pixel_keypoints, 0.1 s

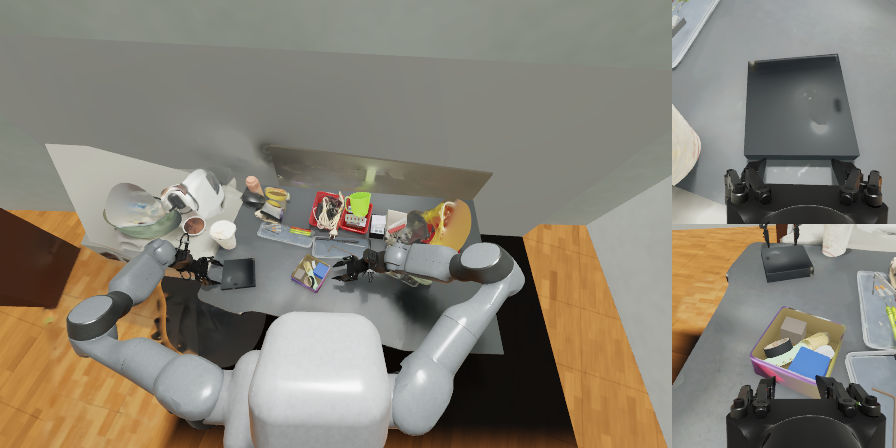R -7 193 1243, -72 27 64, 6 -89 45, 48. L -483 212 1310, 48 37 80, 4 90 -44, 75. Camera 1295, 2 -44 -90

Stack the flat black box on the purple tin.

R521564500498582502499562498 L369565500392595497394558502
